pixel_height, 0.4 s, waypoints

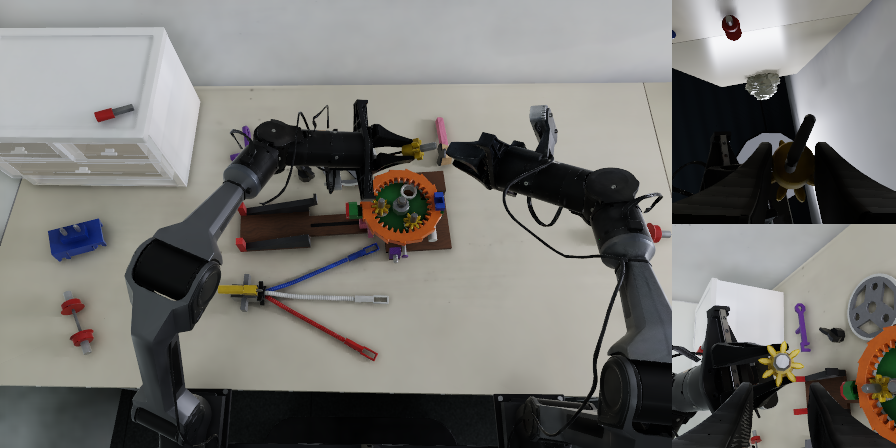R 163 695 391, -74 41 54, 45 89 -5, 28. L 82 734 421, 95 30 12, -6 -19 98, 21. Camera 989, -4 93 37, 100 4 0

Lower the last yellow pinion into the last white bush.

R434147275501500502499 L404151257500500500479
